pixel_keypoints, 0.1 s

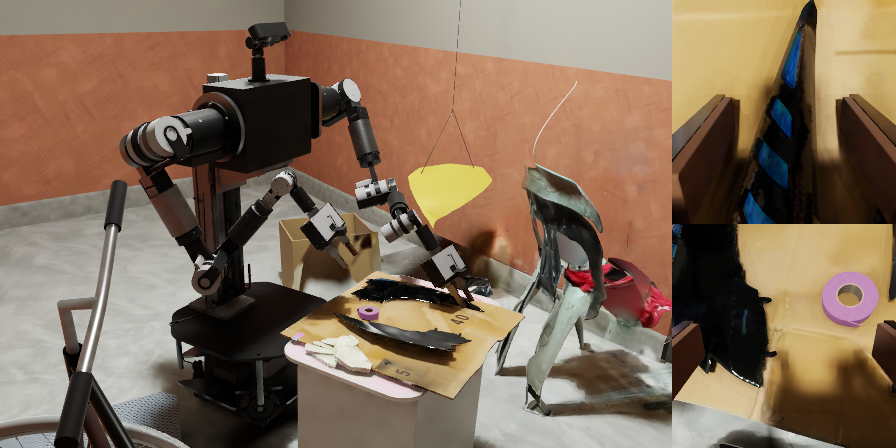R 38 100 1883, 61 78 11, -38 42 -83, 71. L 388 229 1900, 51 85 -10, -60 27 -75, 45. Camera 902, 0 -94 -34

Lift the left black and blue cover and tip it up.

R489505500519540499509562505 L608564500625620502633610499
